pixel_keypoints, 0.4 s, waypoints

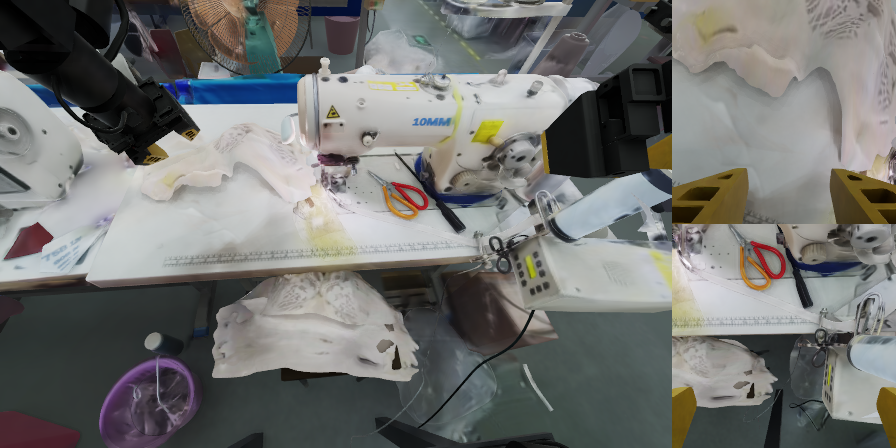R 243 -60 228, -8 8 99, 100 -4 8, 94. L -257 -128 403, -4 12 99, 79 -60 10, 41. Camera 459, 5 -55 -83

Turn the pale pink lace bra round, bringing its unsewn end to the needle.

L368334930400361819390394825
